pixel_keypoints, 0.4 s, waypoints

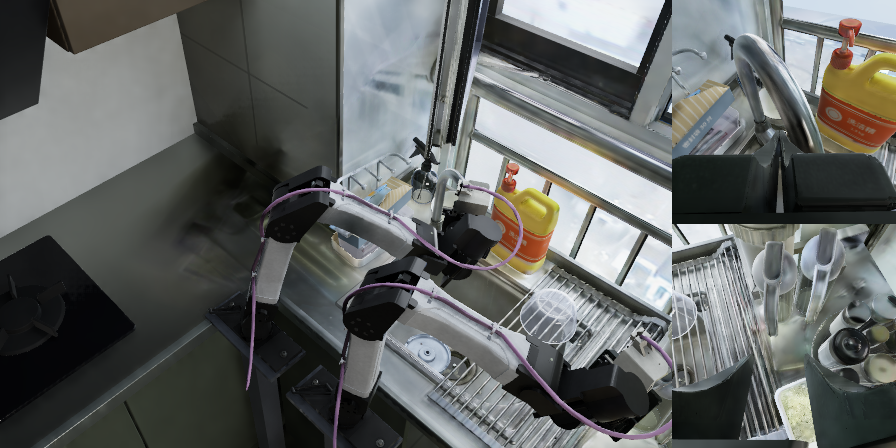R 464 287 1003, 81 0 59, 45 64 -62, 50. L 260 -15 1288, 23 -64 74, 97 20 -13, 0. Camera 1126, 0 -70 -71

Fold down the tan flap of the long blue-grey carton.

R741779493767728493802785490 L605578480616520481607516482
